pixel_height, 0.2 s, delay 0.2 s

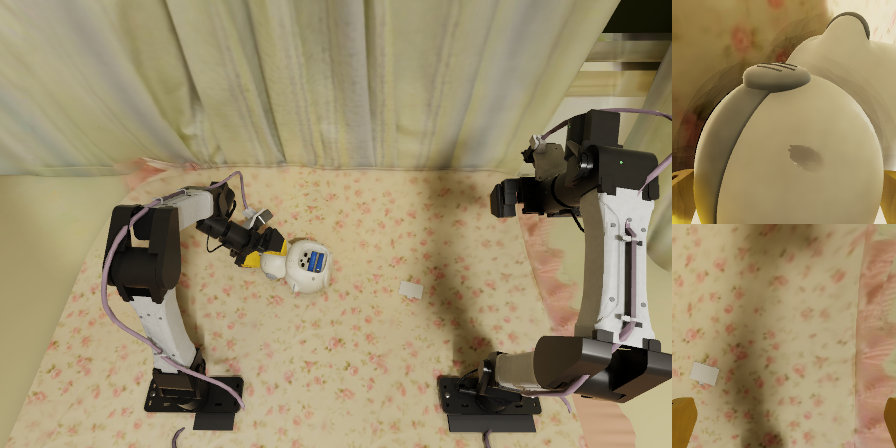R 352 579 446, -2 88 47, 100 1 3, 94. L -166 824 477, 73 67 -13, 66 -74 -12, 87. Camera 877, -1 82 57, 100 1 0

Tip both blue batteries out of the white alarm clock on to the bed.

R527204298 L269250077505504505459
